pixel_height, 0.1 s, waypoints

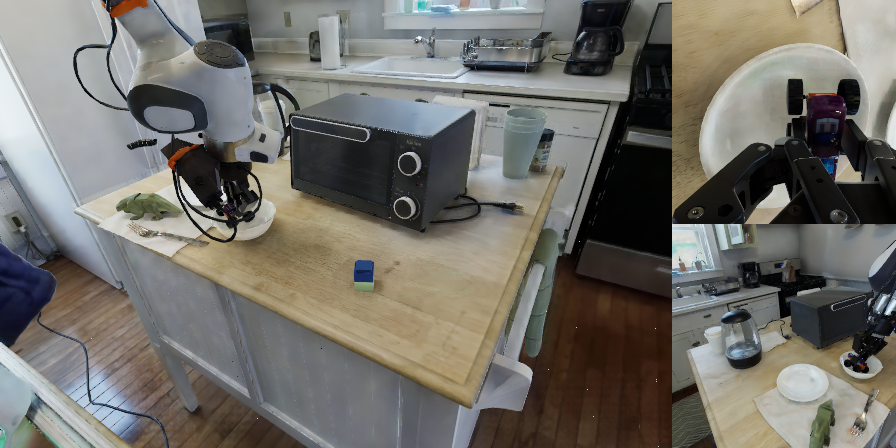R -237 381 698, -20 91 36, -62 -40 67, 34. Camera 442, -3 53 85, 100 6 0

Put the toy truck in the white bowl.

R241208052500500498514
